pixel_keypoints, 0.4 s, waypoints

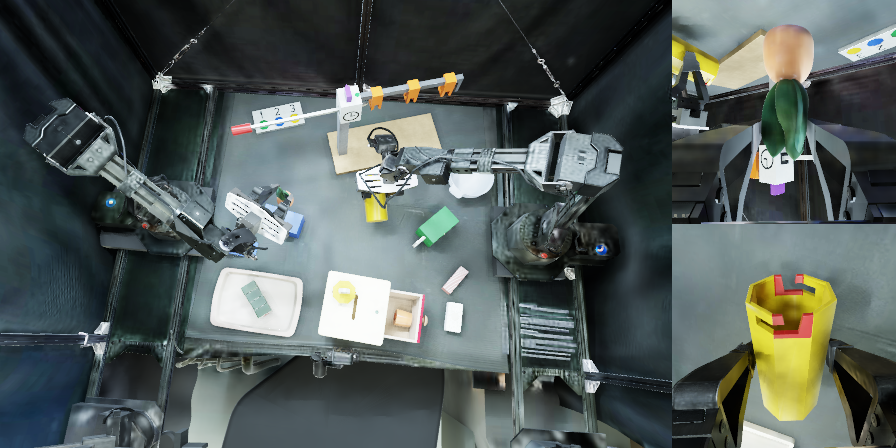R 102 -75 1049, -21 24 95, 97 -7 23, 52. L -120 -69 906, 42 -51 75, -84 -53 11, 30. Camera 1054, 0 -27 -96

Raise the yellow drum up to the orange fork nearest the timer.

R557431492523446482531439482 L417494500443451498451458502
